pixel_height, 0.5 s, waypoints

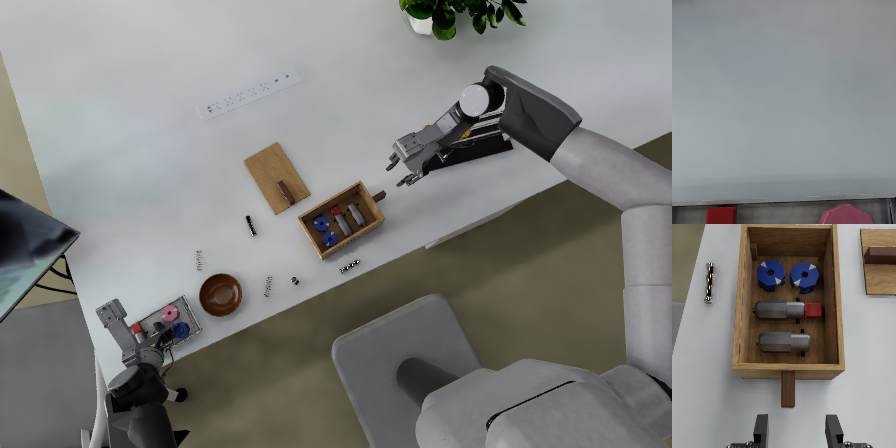R 143 951 330, -52 80 -31, -52 0 86, 37. L -426 1079 -26, -23 90 38, 86 0 51, 10. Camera 1120, 0 98 22, 100 0 0

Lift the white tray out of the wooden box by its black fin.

R397174168500500500501 L161332025500500500490
